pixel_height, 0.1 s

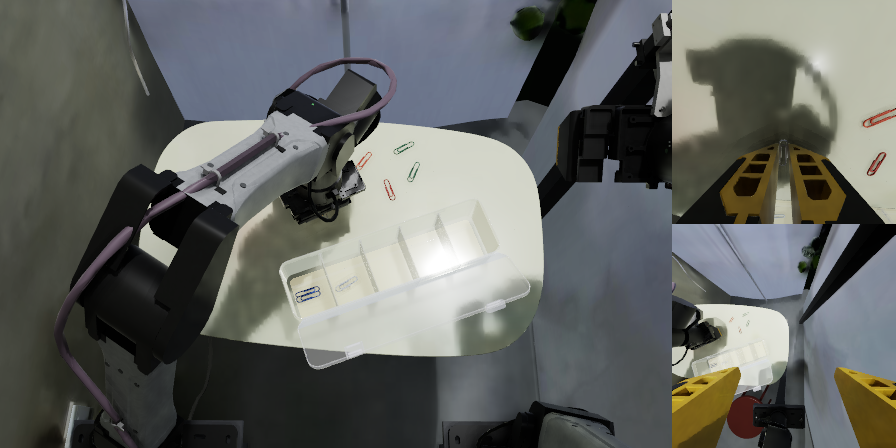R 267 552 269, -2 88 47, 100 2 0, 94. L -32 842 325, -2 100 7, 90 -1 43, 7. Camera 853, -1 94 33, 100 1 0

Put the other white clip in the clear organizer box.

R632144302500500500500 L318210007497501501493
